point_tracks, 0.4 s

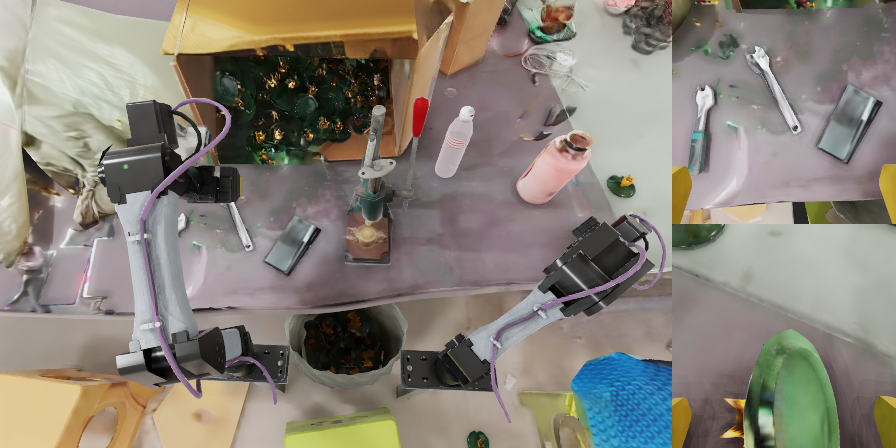R 689 50 985, 68 -10 73, 53 75 -39, 92. L -247 -71 726, 1 -2 100, 100 1 -1, 93. Camera 929, 0 -46 -89
0: (599.5, 250.6, 0.898)
1: (591.3, 227.0, 1.007)
2: (626.7, 261.3, 0.963)
10: (176.5, 179.9, 0.606)
11: (233.6, 186.3, 0.726)
12: (173.1, 185.8, 0.727)

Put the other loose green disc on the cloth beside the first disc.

0: (613.5, 239.8, 0.834)
1: (602.3, 215.8, 0.944)
2: (641.5, 252.1, 0.899)
10: (176.5, 179.9, 0.606)
11: (233.6, 186.3, 0.726)
12: (173.2, 185.8, 0.727)
